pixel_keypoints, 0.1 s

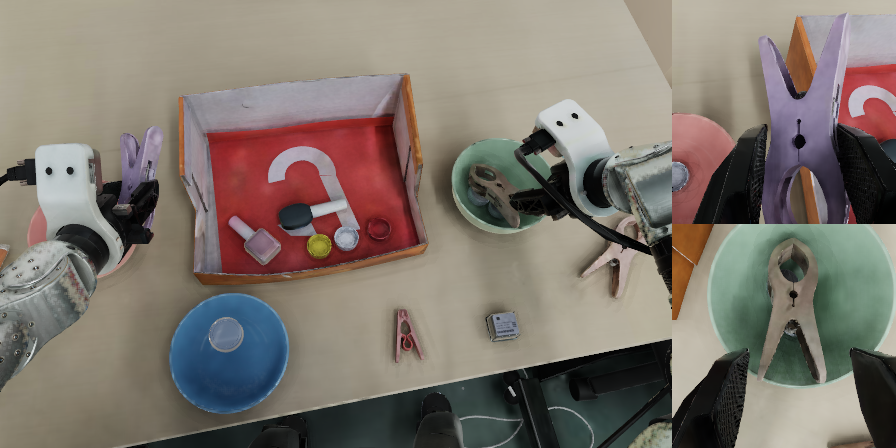R 234 -36 635, -28 2 96, 86 -45 26, 53. L -210 -40 567, 12 -57 81, 99 -2 -16, 36. Camera 665, 0 -41 -91

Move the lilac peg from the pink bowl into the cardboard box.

R776441500672476499722434501 L354541501380419495361420478
